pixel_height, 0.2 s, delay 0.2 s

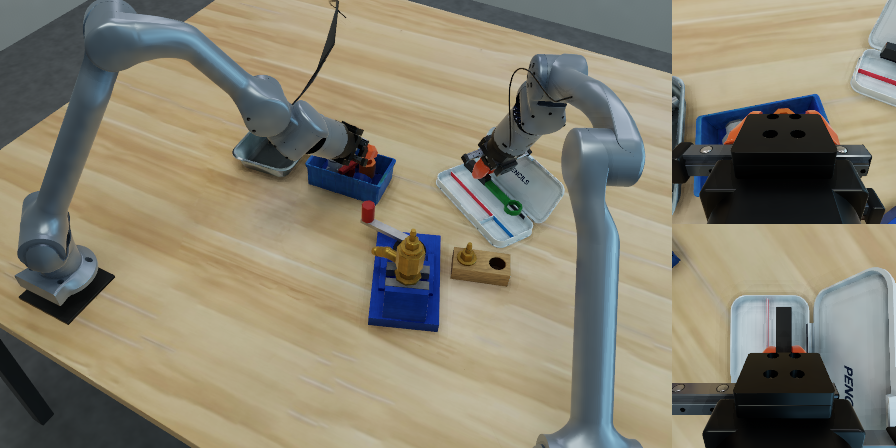R 273 812 879, -17 91 37, 88 -2 47, 14. L 49 770 899, 44 67 60, 80 0 -59, 40. Camera 863, 0 74 68, 100 0 0

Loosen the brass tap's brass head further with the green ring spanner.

R480184021500500500486 L363149093500500500501
